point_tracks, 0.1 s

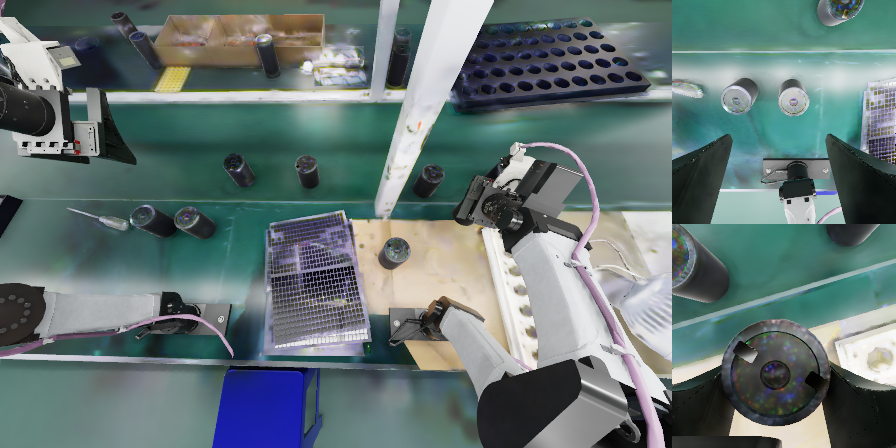R 352 -37 566, 21 -35 91, 95 28 -11, 65. L -421 -125 404, 2 -9 100, 100 2 -2, 86. Camera 618, -2 -37 -93
0: (494.6, 226.4, 0.457)
1: (456.9, 205.0, 0.571)
2: (490.8, 214.0, 0.562)
10: (5.8, 135.2, 0.284)
11: (133.5, 156.1, 0.403)
12: (76.6, 155.3, 0.405)

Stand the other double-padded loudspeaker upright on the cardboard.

0: (484.9, 246.7, 0.460)
1: (456.9, 223.7, 0.575)
2: (483.4, 234.0, 0.564)
10: (5.8, 135.2, 0.285)
11: (133.6, 156.2, 0.403)
12: (76.4, 155.3, 0.405)
